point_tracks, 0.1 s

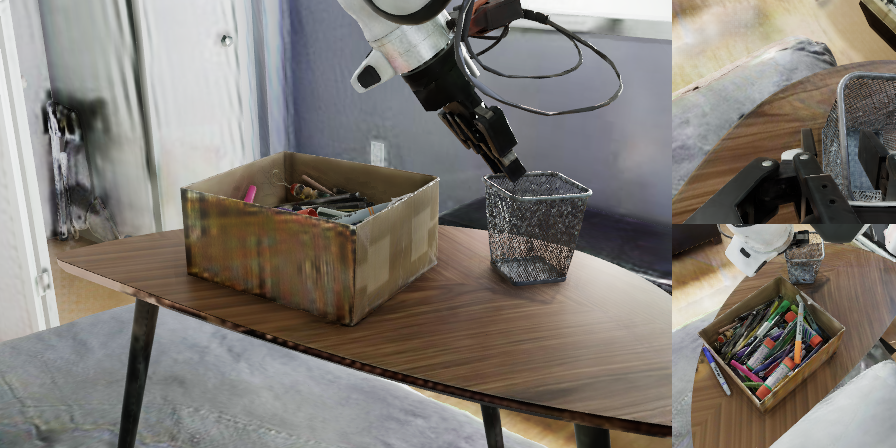R 202 -66 955, 60 74 30, 24 20 -95, 34. Camera 381, 0 -94 -35
0: (450.3, 87.8, 0.918)
1: (496.8, 165.1, 0.981)
2: (517.0, 171.3, 0.929)

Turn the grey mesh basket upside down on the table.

0: (464.4, 95.5, 0.916)
1: (507.5, 172.7, 0.981)
2: (528.4, 180.6, 0.930)
